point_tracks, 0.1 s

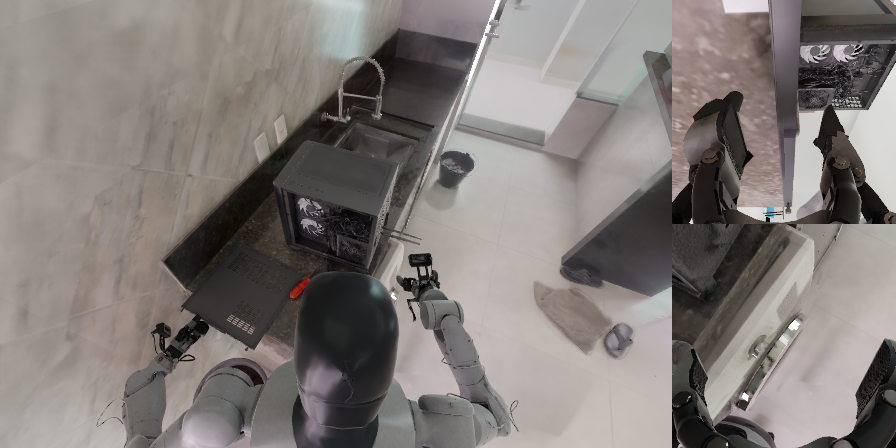R 279 184 1050, -5 -27 96, 100 -6 4, 121. L -503 360 1102, 49 -68 54, 2 -62 -79, 54. Camera 1101, 1 -62 -79
0: (426.3, 292.7, 0.934)
1: (395.0, 277.1, 1.047)
2: (434.3, 274.6, 1.052)
10: (175.3, 350.3, 1.037)
11: (197.2, 317.2, 1.073)
12: (204.0, 324.4, 1.131)

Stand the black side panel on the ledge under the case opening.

10: (178.2, 347.2, 1.043)
11: (200.0, 314.5, 1.080)
12: (206.6, 321.7, 1.138)
